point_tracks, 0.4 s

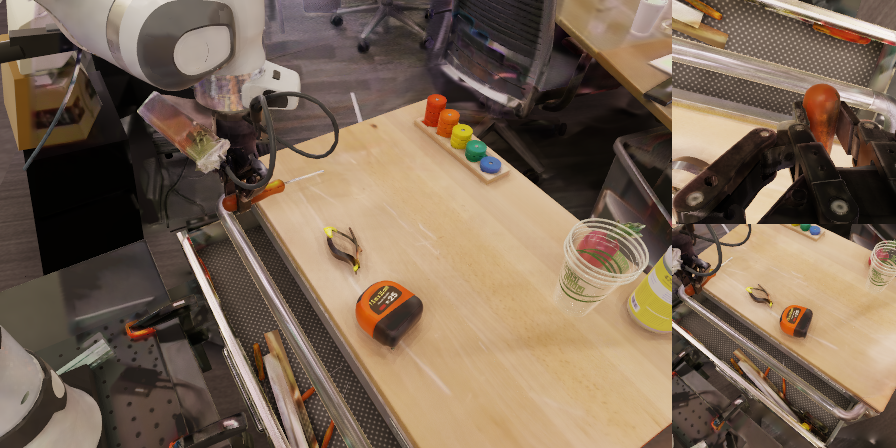R -146 -38 718, -8 73 67, -71 -52 48, 25. Camera 595, 0 -67 -74
0: (233.6, 129.2, 0.637)
1: (247.9, 206.4, 0.707)
2: (229.5, 191.4, 0.729)

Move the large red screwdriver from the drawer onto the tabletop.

0: (268.6, 138.9, 0.661)
1: (280.9, 203.9, 0.745)
2: (272.5, 197.6, 0.754)
